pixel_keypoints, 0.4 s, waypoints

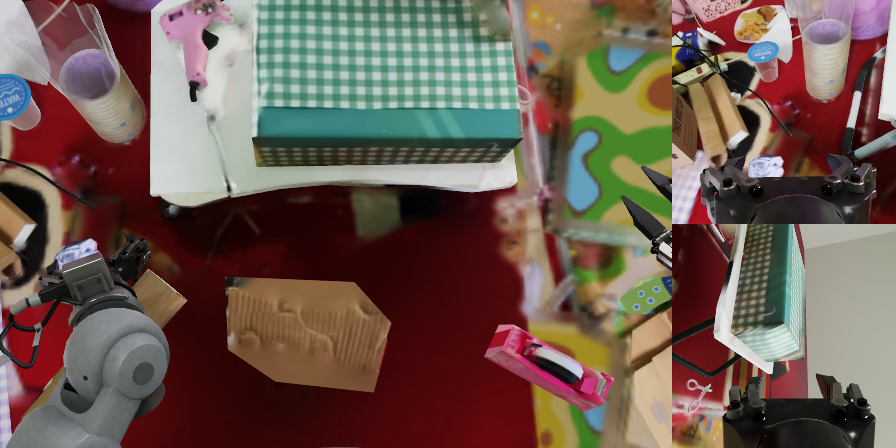R 350 -41 746, -56 -72 42, -2 -49 -87, 61. L -334 34 884, -41 -33 85, 88 -37 29, 92. Camera 1055, 3 -25 -97

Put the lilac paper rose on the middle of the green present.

R872563500789472497814420503 L240582557272523556212608566
